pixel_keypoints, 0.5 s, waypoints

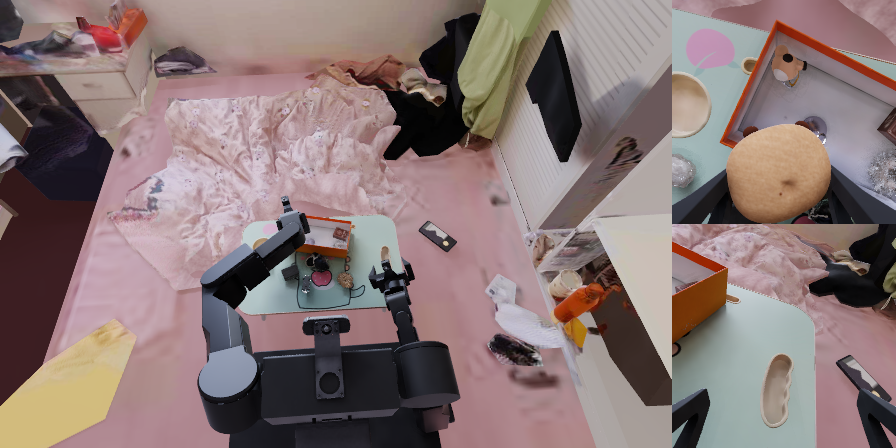R 183 141 1338, -7 -61 79, 94 -32 -15, 99. L -148 24 1376, -4 20 98, 95 -29 9, 57. Camera 1304, -1 -54 -84

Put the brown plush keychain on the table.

L427560474441561476423570476
